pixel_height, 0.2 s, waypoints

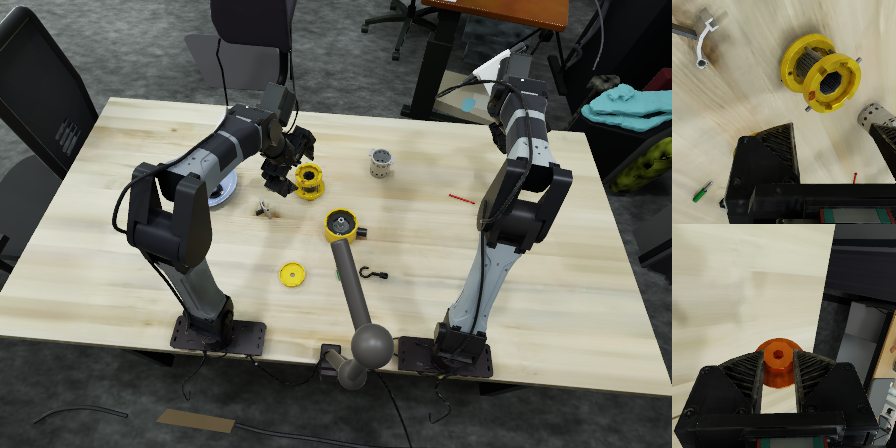R 477 661 617, 64 73 23, 73 -67 8, 27. L -75 718 565, 26 91 32, 45 -41 79, 74. Camera 846, 2 87 50, 100 -2 0

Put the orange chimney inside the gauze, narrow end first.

R509142188505491510495 L298172135514514506499
